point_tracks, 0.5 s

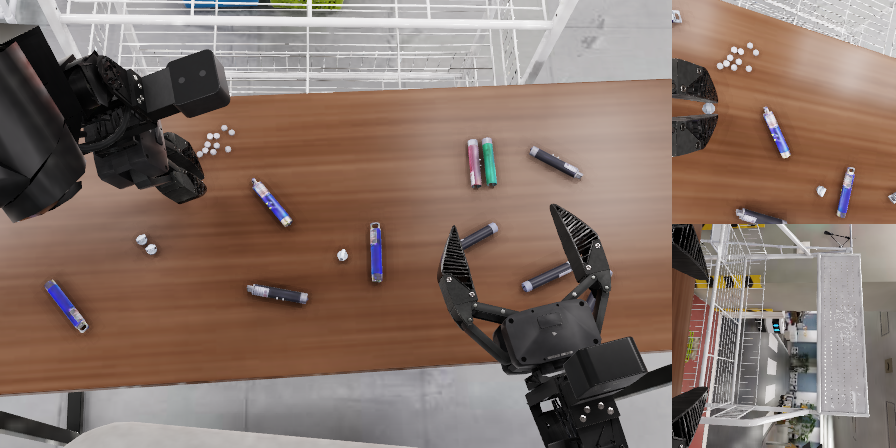R 158 -23 733, -24 -91 35, 97 -21 11, 98. L -162 -50 874, 31 24 92, 23 92 -32, 11. Camera 901, 5 -34 -94
0: (538.8, 317.6, 0.691)
1: (440.2, 213.8, 0.727)
2: (554.4, 188.4, 0.740)
10: (140.7, 146.3, 0.764)
11: (199.5, 193.1, 0.869)
12: (194.9, 168.9, 0.879)

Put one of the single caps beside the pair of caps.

10: (85.0, 164.8, 0.752)
11: (147.7, 215.1, 0.856)
12: (149.6, 198.8, 0.863)
